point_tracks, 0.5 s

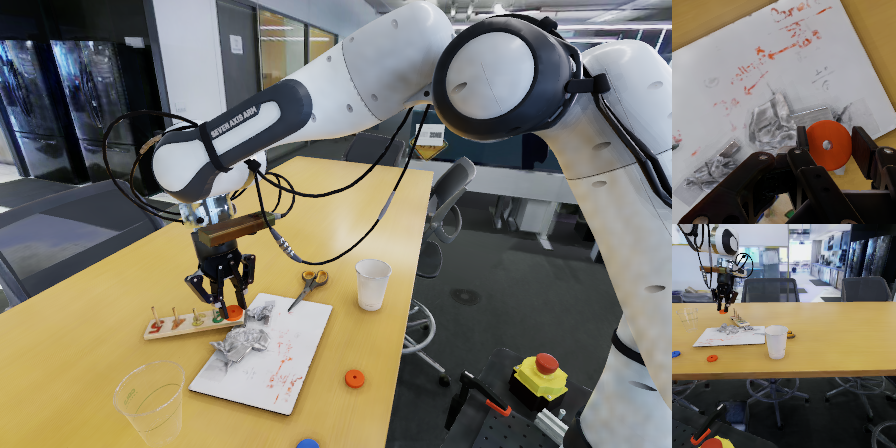R -200 163 640, 19 97 18, -65 26 -71, 37. Camera 547, 3 -90 -42
0: (217.5, 249.0, 0.619)
1: (245.6, 301.6, 0.660)
2: (220.0, 314.5, 0.620)

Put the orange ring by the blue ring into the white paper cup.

0: (264.2, 238.4, 0.640)
1: (279.5, 291.4, 0.680)
2: (272.9, 296.0, 0.664)
